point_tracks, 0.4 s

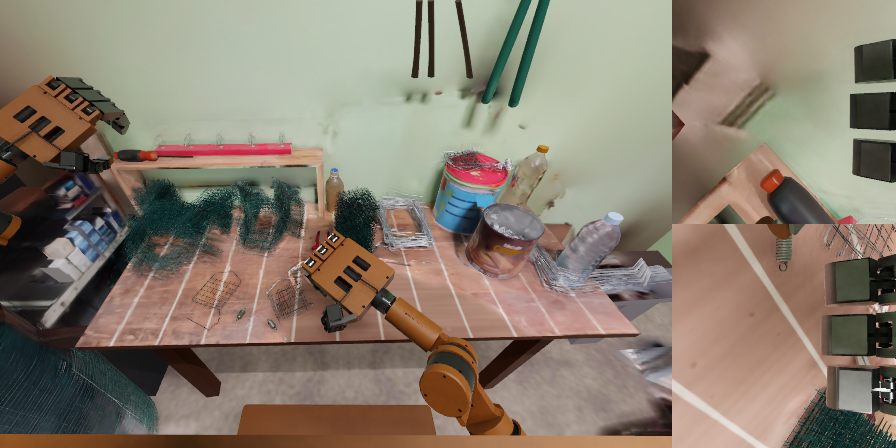R -17 186 648, 6 69 72, -6 72 -69, 39, tips -133 -55 129, -138 -98 129, -116 -126 127, -93 -152 114. L -616 -206 713, -37 20 91, -21 -97 13, 69, tips -132 54 133, -162 132 128, -137 160 128, -110 183 116. Base. Head 0 43. Camera 627, 0 -73 -68
0: (324.4, 273.0, 0.562)
1: (330.1, 290.0, 0.669)
2: (328.1, 312.3, 0.628)
3: (-0.133, -0.055, 0.129)
4: (-0.138, -0.098, 0.129)
5: (-0.116, -0.126, 0.127)
6: (-0.093, -0.152, 0.114)
10: (82.4, 122.3, 0.604)
11: (103.0, 131.2, 0.718)
12: (106.2, 162.4, 0.707)
13: (-0.132, 0.054, 0.133)
14: (-0.162, 0.132, 0.128)
15: (-0.137, 0.160, 0.128)
16: (-0.110, 0.183, 0.116)
base: (0.000, 0.000, 0.000)
head: (0.000, 0.751)

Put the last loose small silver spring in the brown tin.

0: (315.3, 279.9, 0.563)
1: (321.8, 297.5, 0.667)
2: (319.7, 319.5, 0.626)
3: (-0.133, -0.056, 0.129)
4: (-0.137, -0.098, 0.129)
6: (-0.094, -0.152, 0.114)
10: (82.7, 122.3, 0.604)
11: (103.1, 131.3, 0.718)
12: (106.3, 162.3, 0.707)
